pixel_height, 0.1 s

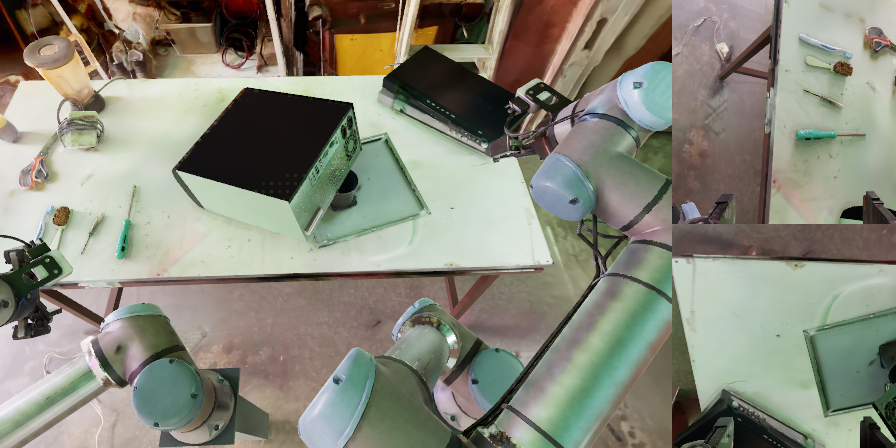R 349 583 492, -5 88 46, -100 -2 -6, 87. L -507 682 267, -16 85 50, -9 -51 85, 88. Camera 995, 1 86 50, 100 -1 0

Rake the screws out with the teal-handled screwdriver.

L053288220500547533500
